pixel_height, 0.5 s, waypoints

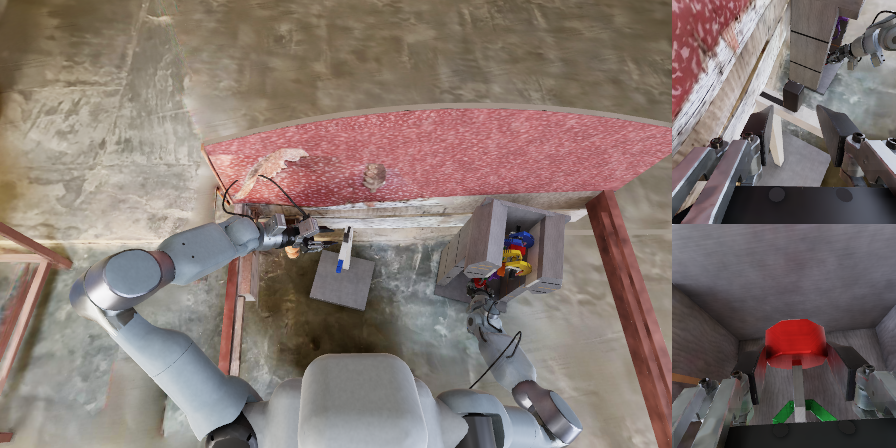R 551 1477 411, 27 69 67, -93 1 37, 48. L -8 1080 436, 79 57 22, 27 0 -96, 37. Camera 1549, 0 91 40, 100 0 0

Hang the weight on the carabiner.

R479281072500500500457 L333237469500500500499
